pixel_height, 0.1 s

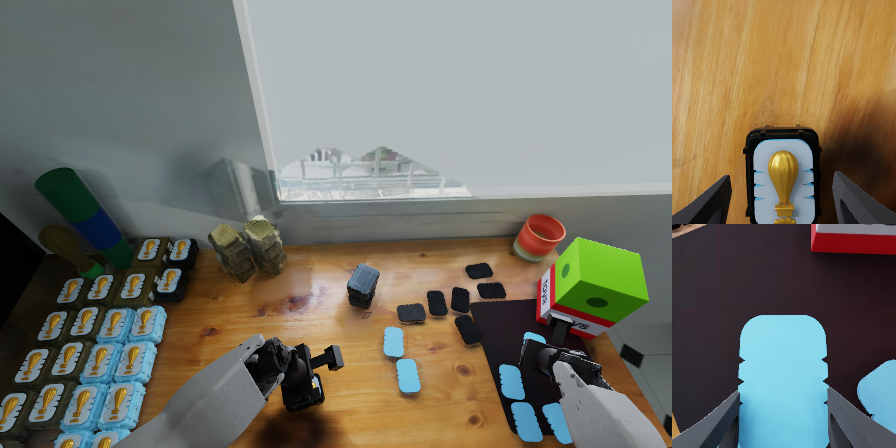R 488 837 289, 19 85 49, 93 0 -37, 49. L -63 798 218, 31 95 9, 25 1 -97, 62. Base. Camera 901, -1 76 65, 100 1 0

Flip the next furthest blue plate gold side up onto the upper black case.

R533353065503499504459 L311382103497498498513
